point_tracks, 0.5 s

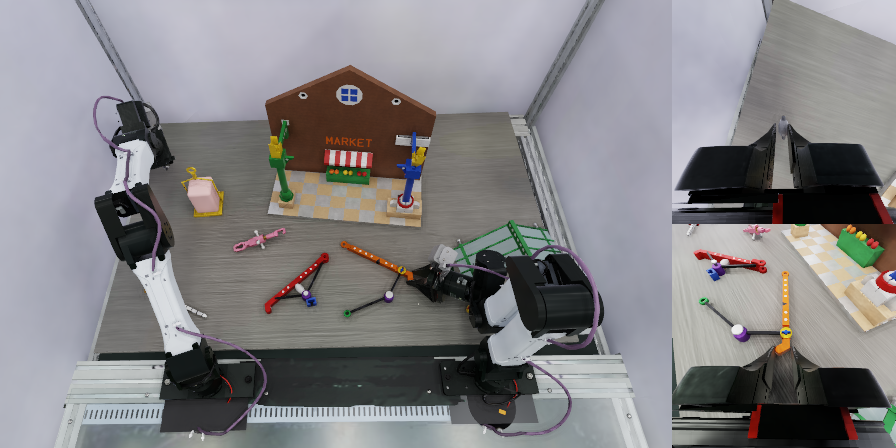R 188 130 1015, -83 -26 49, 48 -77 42, 24. L -474 -171 1146, -21 -14 97, 93 -32 16, 15. Camera 966, -2 -50 -87
0: (461.7, 294.1, 0.956)
1: (409.7, 284.9, 1.006)
2: (416.9, 270.1, 1.024)
10: (154.4, 161.3, 1.030)
11: (170.1, 159.9, 1.149)
12: (157.3, 163.7, 1.143)

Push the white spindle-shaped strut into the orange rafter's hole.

0: (461.7, 294.1, 0.956)
1: (411.7, 280.8, 1.010)
2: (415.0, 274.1, 1.019)
10: (147.0, 172.0, 0.900)
11: (164.6, 170.0, 1.019)
12: (156.3, 172.0, 1.016)
